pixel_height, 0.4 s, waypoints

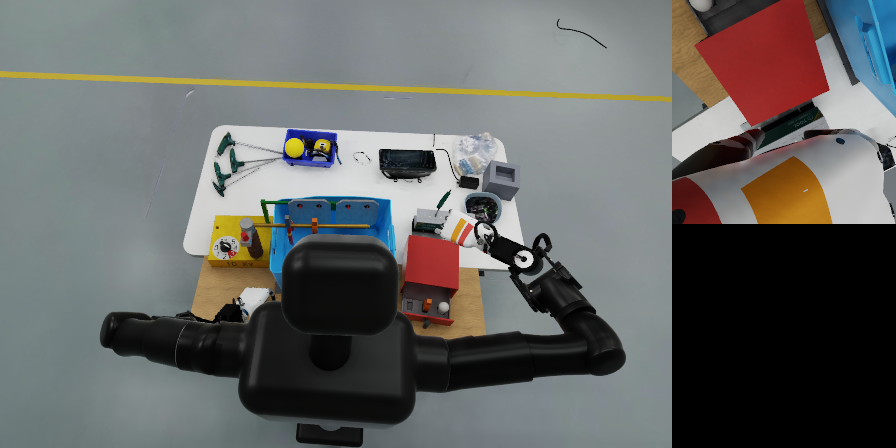R 333 1014 543, -9 98 18, -83 -18 53, 33, tips -41 125 185, -43 178 203, -47 126 145, -65 132 133, -87 137 128. L -178 1250 410, 58 82 -4, 6 1 100, 34, tips 36 103 197, 39 173 208, 41 119 149, 61 124 139, 84 127 136. Camera 1284, 1 87 50, 100 -2 0

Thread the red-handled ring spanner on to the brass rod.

R449237270500500500508t500500500i500500500l500500500 L280312012500501501506t500501500i500500500
